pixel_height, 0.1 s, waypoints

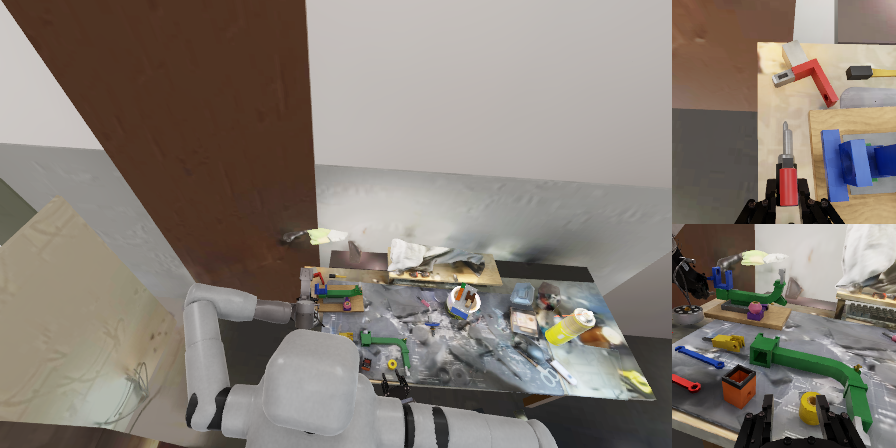R 218 1134 277, -22 16 96, 97 -8 24, 40. L -90 1148 573, 1 79 61, 100 0 -2, 19. Camera 1193, 2 76 65, 100 -2 0

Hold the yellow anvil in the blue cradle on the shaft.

R393380044495512503501 L309299045501500500486
